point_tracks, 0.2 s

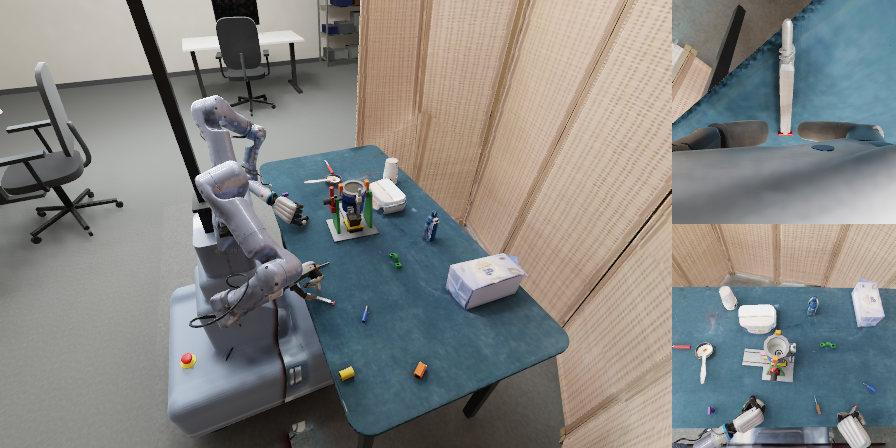R -62 225 1032, 46 78 42, 36 -60 71, 22, tips -7 109 108, -24 131 133, -28 82 82, -48 88 81, -64 89 70. L -141 -19 1354, 67 26 69, 49 55 -68, 23, tips -17 108 105, -2 129 134, 8 89 66, 27 85 67, 45 85 61. Camera 873, -1 -76 -65
0: (298.1, 266.5, 0.981)
1: (314.4, 298.0, 1.017)
2: (319.7, 288.3, 1.047)
3: (-0.007, 0.109, 0.108)
4: (-0.024, 0.131, 0.133)
5: (-0.028, 0.082, 0.082)
6: (-0.048, 0.088, 0.081)
7: (-0.064, 0.089, 0.070)
10: (280.8, 211.3, 1.271)
11: (305.1, 222.2, 1.339)
12: (300.9, 216.8, 1.369)
13: (-0.017, 0.108, 0.105)
14: (-0.002, 0.129, 0.134)
15: (0.008, 0.089, 0.066)
16: (0.027, 0.085, 0.067)
17: (0.045, 0.085, 0.061)

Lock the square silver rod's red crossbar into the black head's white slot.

0: (298.1, 266.5, 0.981)
1: (314.0, 298.8, 1.015)
2: (320.1, 287.5, 1.049)
4: (-0.024, 0.130, 0.133)
10: (280.8, 211.3, 1.271)
11: (305.2, 222.4, 1.339)
12: (300.8, 216.7, 1.369)
